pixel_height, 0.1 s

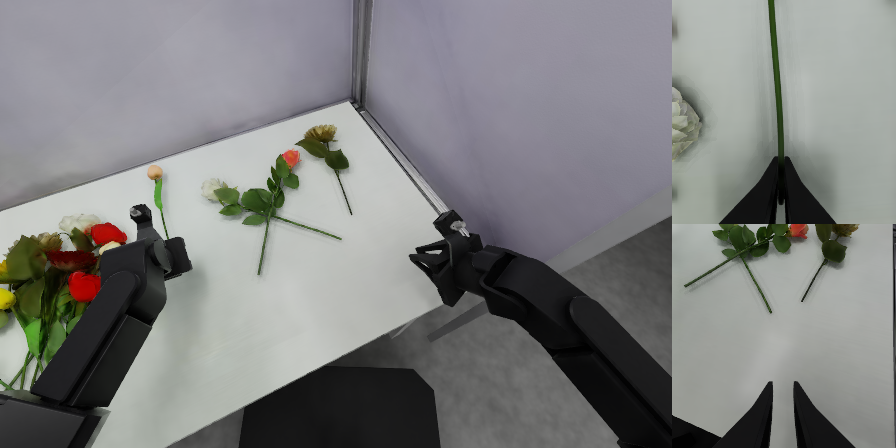R 148 476 209, -55 64 54, 71 0 71, 16. L -327 573 234, -17 91 37, 92 2 38, 4. Base. Camera 606, 1 87 50, 100 -1 0

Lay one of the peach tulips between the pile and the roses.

R419256131500500500501 L177265023499500499496 B500500500
